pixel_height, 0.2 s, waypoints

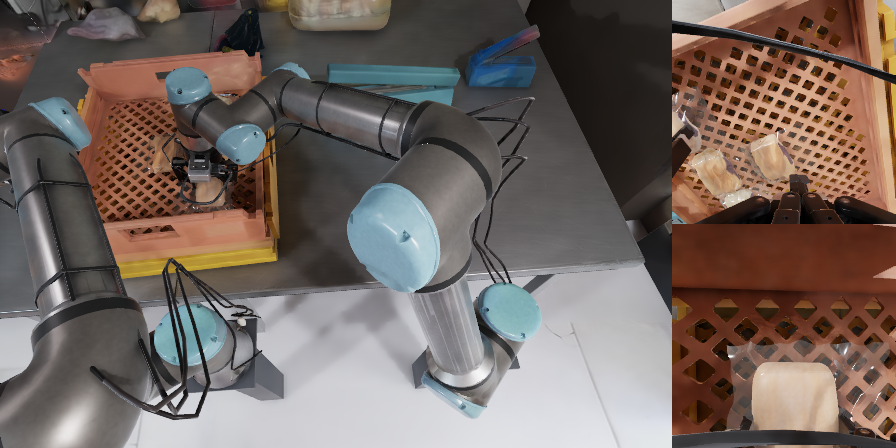R -323 768 529, -17 98 -2, -98 -18 -10, 66. L -546 593 507, 12 87 48, -97 0 24, 0. Camera 942, -2 88 48, 100 2 0

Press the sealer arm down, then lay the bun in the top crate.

R213192157500501500502 L072149348500500500501
